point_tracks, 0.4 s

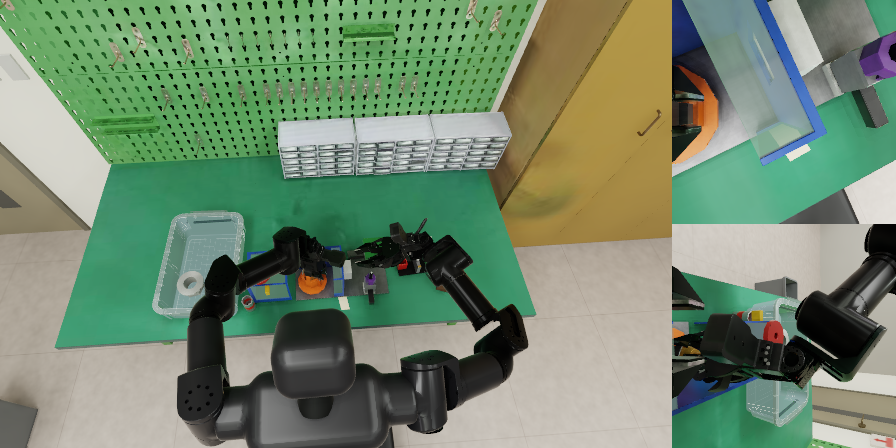R 77 109 1253, -92 21 32, -2 -85 52, 36. L -56 189 1435, 25 58 77, -35 80 -49, 18. Camera 1425, -1 -53 -85
0: (395.5, 250.4, 1.215)
1: (360.0, 265.3, 1.238)
2: (359.1, 249.8, 1.268)
10: (311.5, 258.0, 1.342)
11: (319.1, 279.1, 1.426)
12: (322.9, 270.3, 1.445)

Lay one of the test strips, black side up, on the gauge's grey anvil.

0: (395.5, 250.3, 1.215)
1: (360.0, 265.1, 1.239)
2: (359.2, 249.8, 1.268)
10: (311.4, 257.2, 1.337)
11: (319.8, 276.6, 1.424)
12: (322.1, 271.3, 1.435)
